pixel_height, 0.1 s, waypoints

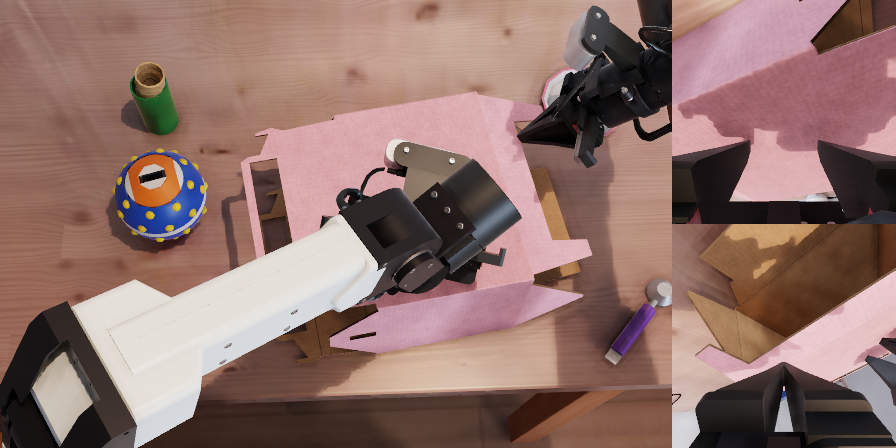R 209 747 416, -69 72 -3, -33 -35 -88, 0. L 78 748 304, 8 88 47, -97 -3 23, 60. Camera 885, 0 92 39, 100 0 0

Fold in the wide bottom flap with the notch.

R527136141499499502500 L402258114488503506501
